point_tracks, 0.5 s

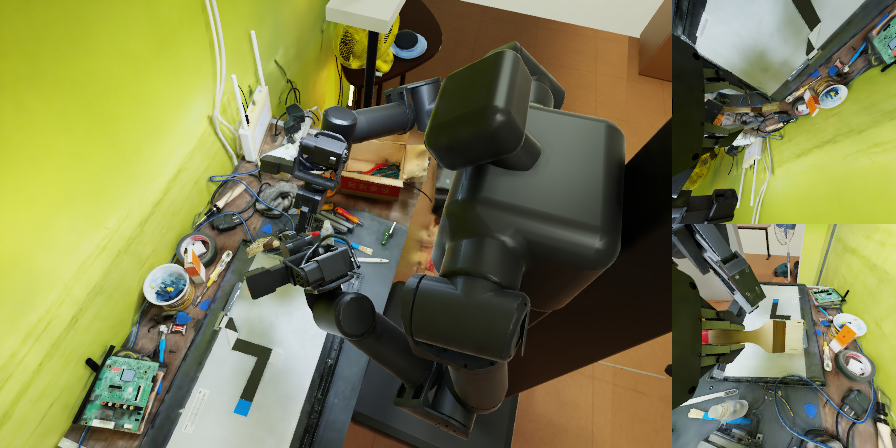R -80 28 931, -25 87 42, 21 -38 90, 23. L -119 53 886, -47 -13 87, -23 -94 -26, 50. Camera 1009, 0 -52 -85
0: (313.3, 189.1, 0.880)
1: (299.1, 239.6, 0.912)
2: (304.4, 232.2, 0.950)
10: (304.2, 258.7, 0.781)
11: (278.2, 233.0, 0.876)
12: (286.8, 262.1, 0.895)

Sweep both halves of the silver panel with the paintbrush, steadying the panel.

0: (312.8, 188.6, 0.880)
1: (299.7, 237.1, 0.922)
2: (302.3, 233.6, 0.940)
10: (297.2, 256.0, 0.812)
11: (272.7, 231.1, 0.907)
12: (280.8, 258.7, 0.926)
